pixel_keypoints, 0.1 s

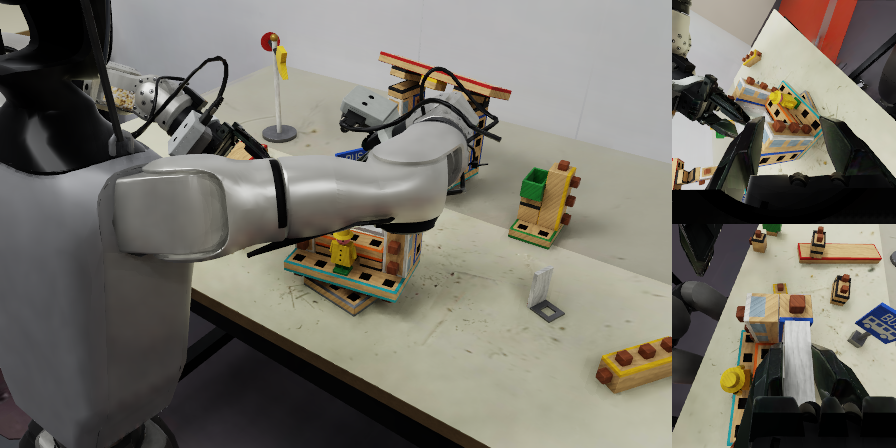R 16 -58 802, -65 37 66, 42 -54 73, 22. L -95 -45 755, 76 65 -6, -64 76 15, 49. Camera 541, 0 -83 -55

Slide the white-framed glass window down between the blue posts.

R579379506509447515515436495 L351352500405479500442411499
